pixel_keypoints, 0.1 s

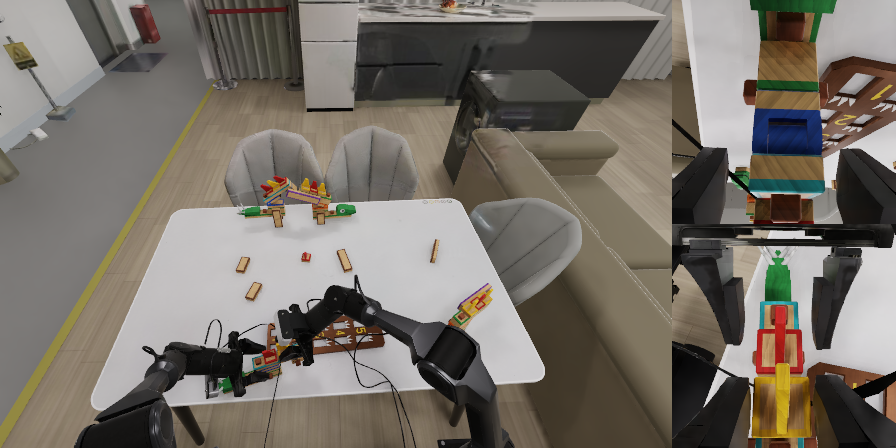R -134 313 769, -67 65 36, -32 -69 65, 31. L -193 361 789, 67 33 67, -32 -69 65, 57. Camera 907, 0 -69 -72

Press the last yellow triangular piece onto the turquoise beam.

R478647500449689513447678487 L384705500425697484428717517
